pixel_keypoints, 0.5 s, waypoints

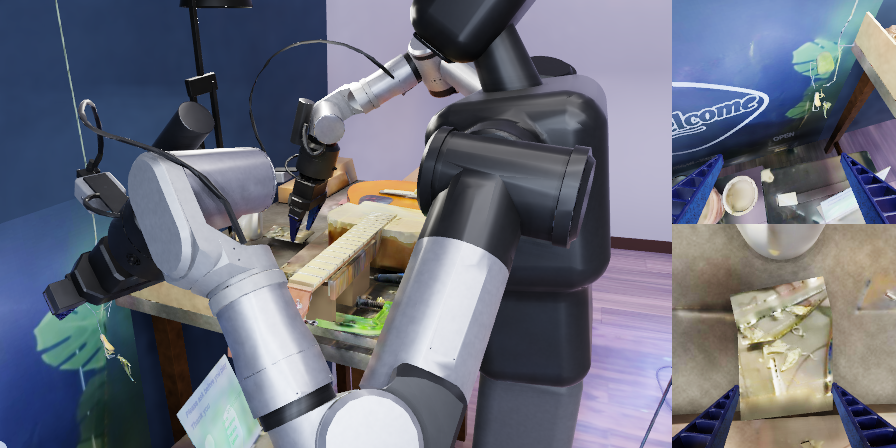R -86 19 1314, -30 84 45, 40 -32 86, 78. L -290 91 680, -62 41 67, 63 -25 74, 103. Camera 502, 0 -94 -34

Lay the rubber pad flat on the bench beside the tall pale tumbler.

R475454506453526512469511498
